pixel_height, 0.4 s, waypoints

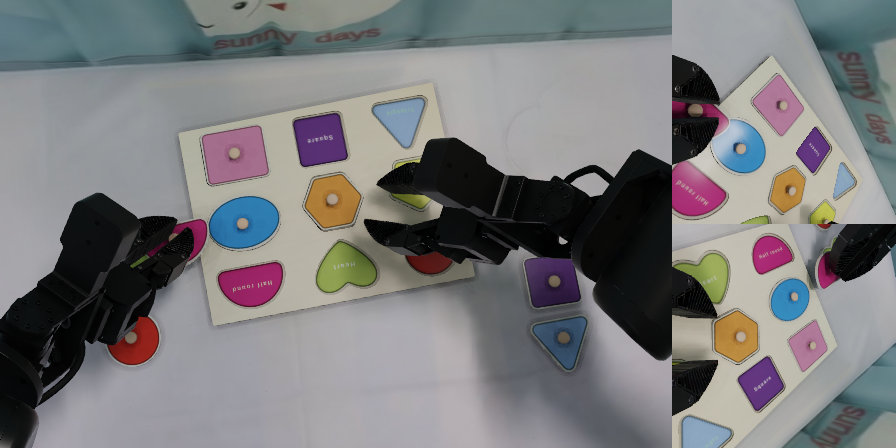R 52 897 181, -63 74 21, 32 1 95, 37. L -172 897 149, 36 77 53, 83 0 -56, 12. Camera 952, 0 98 18, 100 0 0

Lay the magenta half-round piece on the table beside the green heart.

R302173055502494502501 L137212054500496500488
